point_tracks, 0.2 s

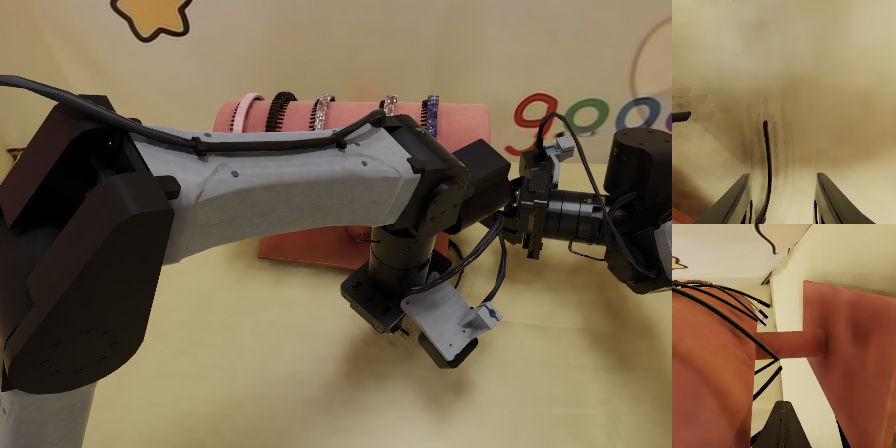R 158 -24 634, -92 -14 36, 20 64 74, 0. L 62 103 599, 1 59 80, -71 57 -41, 32. Camera 591, -3 -59 -80
0: (576.6, 217.2, 0.591)
1: (467.6, 198.4, 0.627)
2: (467.8, 209.6, 0.641)
10: (399.6, 257.1, 0.503)
11: (375.1, 329.9, 0.589)
12: (405.8, 300.3, 0.610)

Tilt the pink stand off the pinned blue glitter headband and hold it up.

0: (573.5, 208.5, 0.587)
1: (464.2, 189.3, 0.623)
2: (464.4, 200.8, 0.638)
10: (399.6, 257.1, 0.503)
11: (375.1, 329.9, 0.589)
12: (405.9, 300.4, 0.610)
